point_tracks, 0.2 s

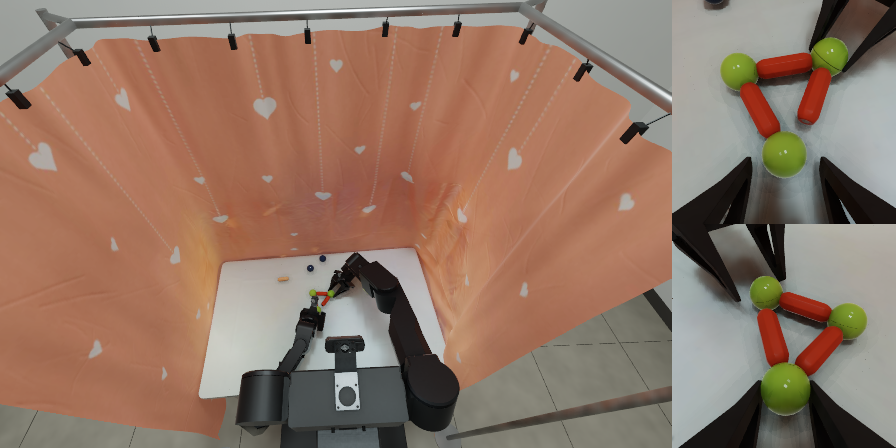R -15 311 1327, -64 76 14, -64 -62 46, 33. L -84 384 1267, 16 -9 98, 97 17 -15, 51. Camera 1252, -1 -63 -78
0: (349.7, 273.2, 1.311)
1: (336.3, 296.9, 1.315)
2: (328.9, 288.4, 1.339)
10: (309.5, 324.4, 1.149)
11: (324.4, 314.5, 1.261)
12: (308.6, 310.9, 1.272)

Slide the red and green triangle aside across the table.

0: (349.3, 272.3, 1.310)
1: (335.3, 295.1, 1.319)
2: (329.3, 288.2, 1.338)
10: (309.6, 323.2, 1.155)
11: (324.4, 313.4, 1.267)
12: (308.6, 309.8, 1.278)
